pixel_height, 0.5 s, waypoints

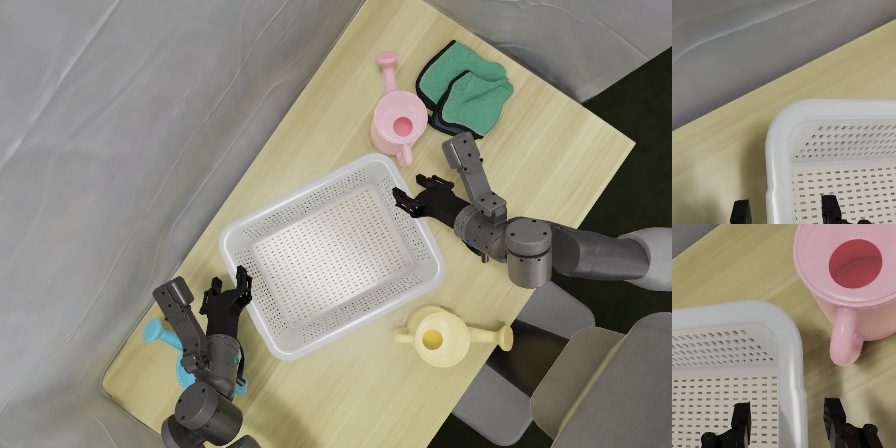R 126 905 109, -52 73 44, 83 31 47, 45. L -185 906 -48, -6 73 68, 86 -31 40, 45. Camera 1042, 0 100 5, 100 0 0

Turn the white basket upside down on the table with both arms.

R393178091489500488501 L232260091484500499501
